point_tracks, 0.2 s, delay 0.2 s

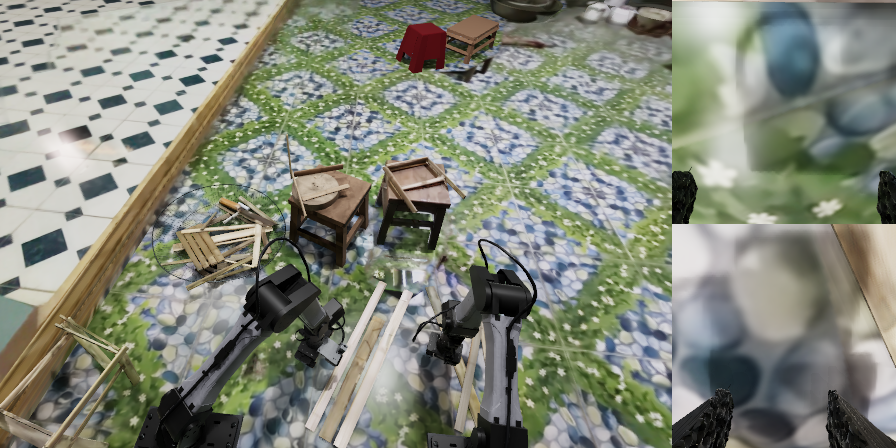R 340 444 1076, -3 67 74, 91 33 -25, 48. L -69 412 1057, -4 64 77, -47 66 -58, 89. Camera 843, 3 -65 -76
0: (448.4, 342.8, 0.987)
1: (427.8, 352.6, 1.085)
2: (448.1, 361.4, 1.068)
10: (314.4, 335.9, 0.965)
11: (306.2, 364.9, 1.025)
12: (323.1, 335.3, 1.088)

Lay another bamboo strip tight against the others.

0: (469.8, 337.7, 0.987)
1: (446.3, 347.9, 1.084)
2: (468.8, 356.8, 1.067)
10: (314.4, 335.9, 0.965)
11: (306.1, 364.9, 1.025)
12: (323.1, 335.2, 1.088)
